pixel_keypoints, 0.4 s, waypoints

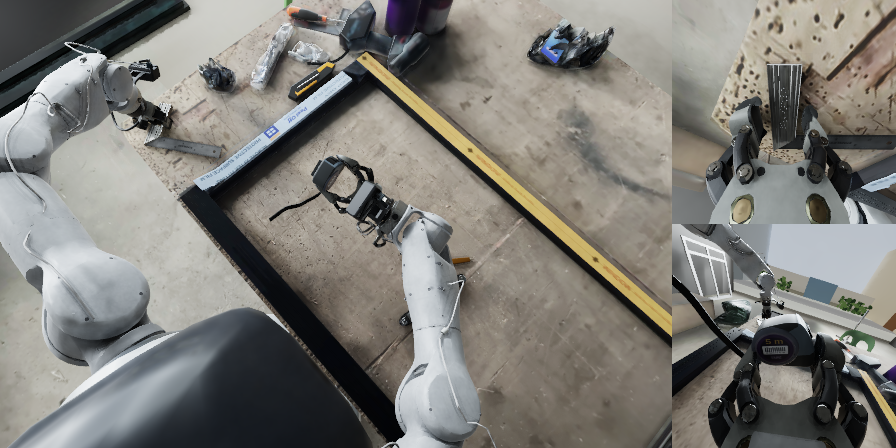R -16 -107 789, -82 -57 -1, 57 -82 -4, 69. L -494 -282 1067, 4 10 99, 98 18 -5, 52. Camera 945, 0 -30 -95

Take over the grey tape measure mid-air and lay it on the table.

R540472500486437499499408501 L284293407331330411303324422
